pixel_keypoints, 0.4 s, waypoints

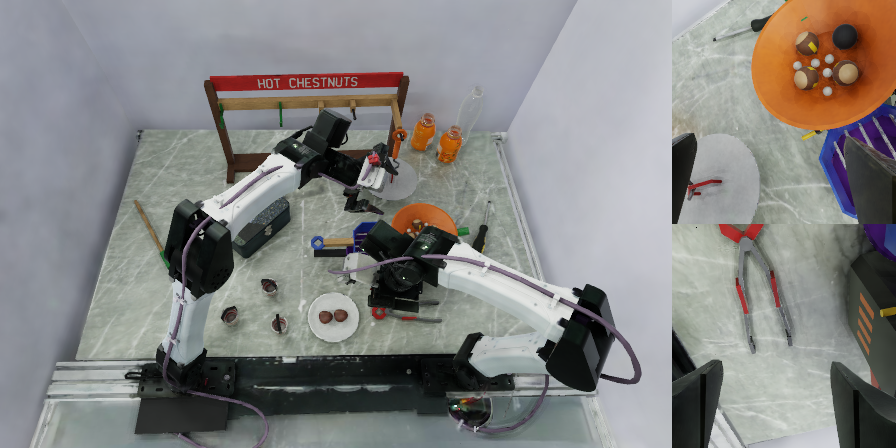R 147 141 875, -11 35 93, 10 -93 36, 61. L 110 -71 885, 91 35 25, -33 94 -9, 88. Camera 953, 3 -52 -85

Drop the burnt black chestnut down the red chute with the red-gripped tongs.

R578599538575652524571594533 L500422498541489499558417500
